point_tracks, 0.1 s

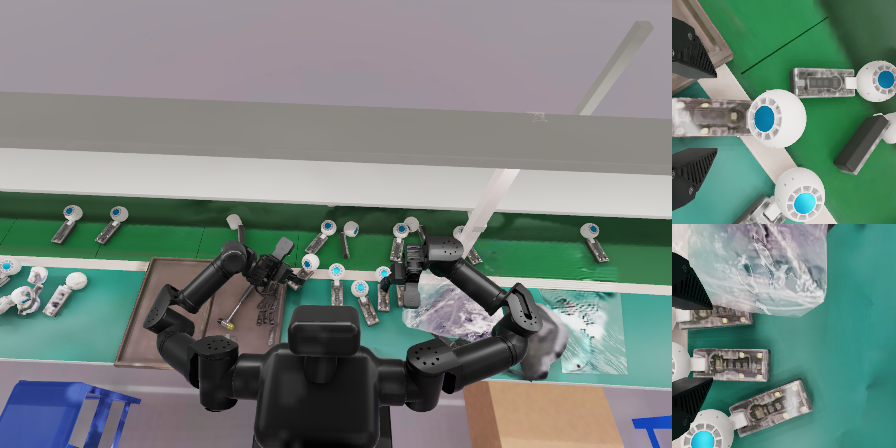R 211 228 1314, -2 48 88, -100 -4 0, 61. L -154 185 1389, 26 20 95, 79 52 -33, 64. Camera 1342, 2 -55 -83
0: (402.0, 277.0, 1.208)
1: (407.6, 289.5, 1.314)
2: (384.7, 288.5, 1.314)
10: (281.8, 271.4, 1.275)
11: (303.2, 280.3, 1.375)
12: (286.2, 267.6, 1.402)

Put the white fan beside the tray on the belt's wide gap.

0: (402.0, 277.0, 1.208)
1: (407.8, 289.5, 1.313)
2: (384.5, 288.5, 1.314)
10: (286.1, 271.0, 1.293)
11: (307.0, 280.2, 1.393)
12: (290.1, 267.3, 1.421)
